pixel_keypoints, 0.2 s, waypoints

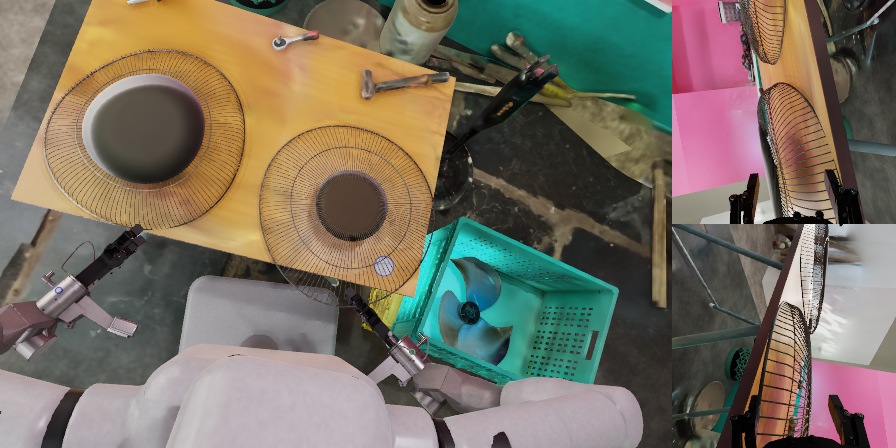R 33 160 985, -66 -70 27, -3 -33 -94, 68. L -414 25 932, 59 -66 46, -33 32 89, 67. Camera 1039, 17 -17 -97

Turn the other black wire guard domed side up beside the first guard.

R552671500515613497515603503 L254593492304539493302521493
